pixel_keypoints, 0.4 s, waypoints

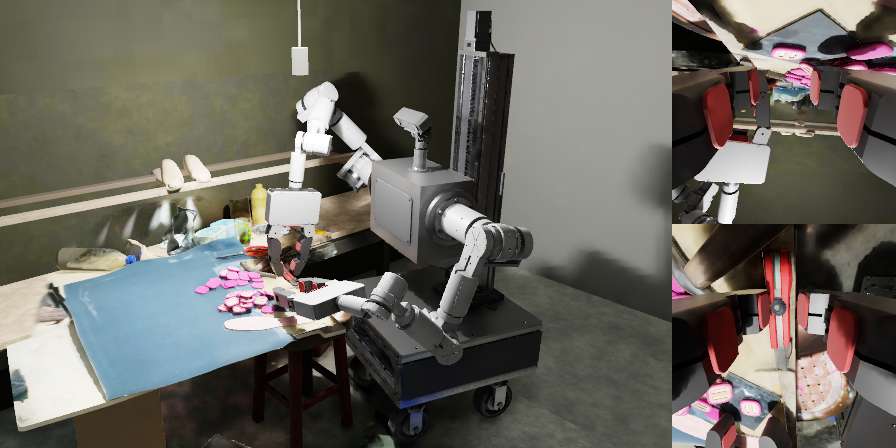R -170 161 2017, -12 95 29, 90 -2 43, 46. L -139 201 1817, -54 -3 84, -82 20 -53, 73. Base. Camera 855, 0 -94 -34

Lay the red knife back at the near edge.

R454513497440564495462562499 L475605500443602501467593499 B500500500
